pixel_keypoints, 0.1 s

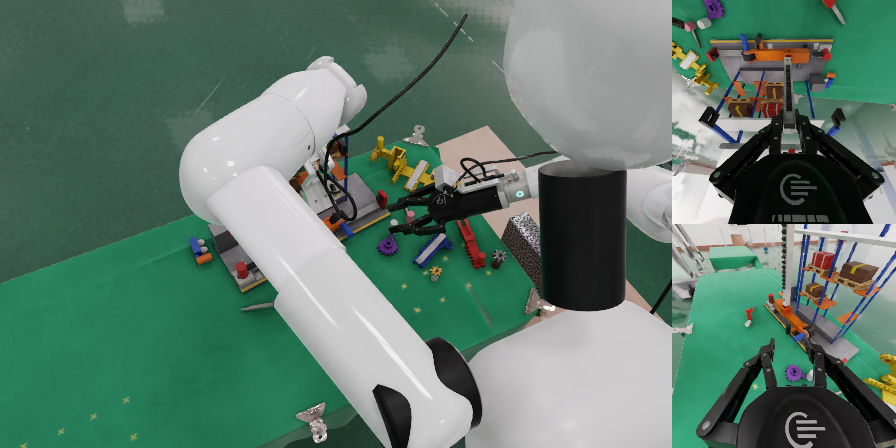R 125 -11 1282, -90 23 37, 1 -84 54, 52. L -105 -92 1159, -23 19 96, -85 45 -29, 20. Camera 1196, 0 -57 -82

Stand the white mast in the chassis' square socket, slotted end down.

R609472500558515499556470501 L457405500443435503451429498
